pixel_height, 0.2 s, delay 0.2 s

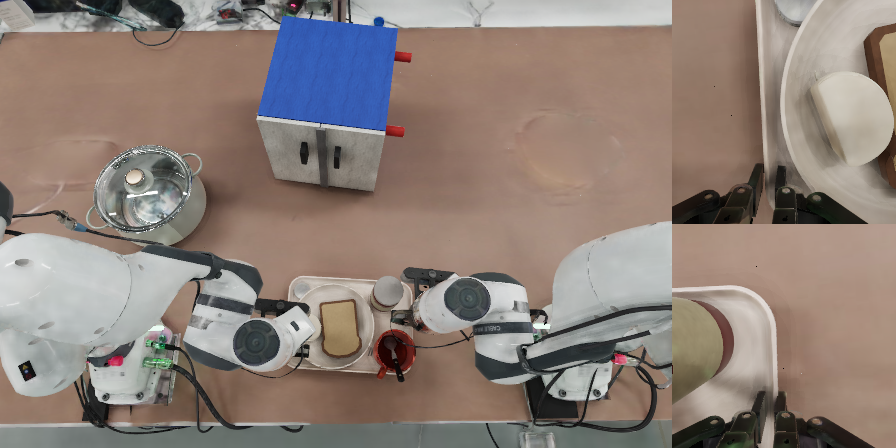R 178 989 113, -8 100 1, 99 9 -6, 10. L -124 989 50, 0 100 3, 100 1 -8, 12. Camera 1036, 0 94 35, 100 0 0

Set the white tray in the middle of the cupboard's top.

R415321089500502501490 L287348091495498499488
